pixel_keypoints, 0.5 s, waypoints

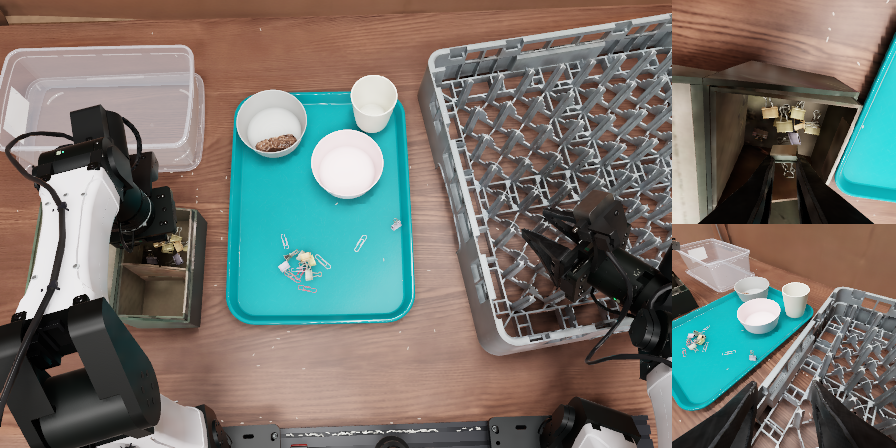R 266 3 733, -62 -52 59, 74 -64 21, 39. L -268 13 831, 1 29 96, 98 -18 5, 17. Camera 906, -1 -30 -95

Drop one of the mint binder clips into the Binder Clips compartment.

R787582500687527499718480501 L293478517333516513311522513
